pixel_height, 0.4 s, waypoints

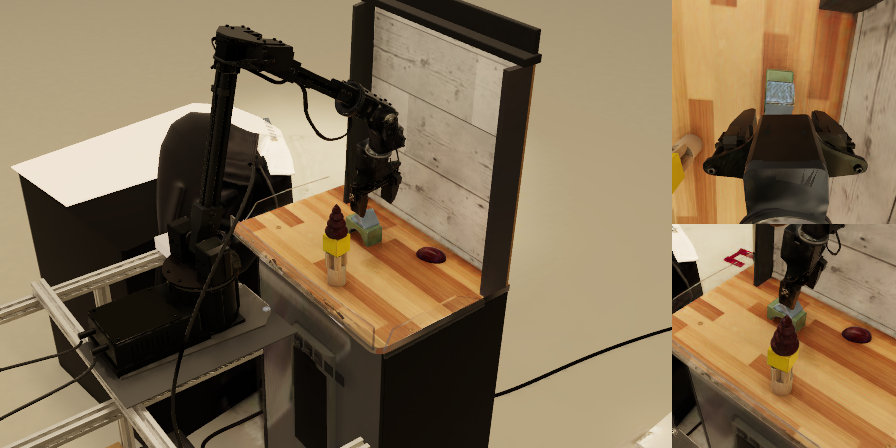R 60 702 1200, -5 99 14, 75 -6 65, 51. Camera 775, 0 53 85, 100 0 0

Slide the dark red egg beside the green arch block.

R430229058501460462501
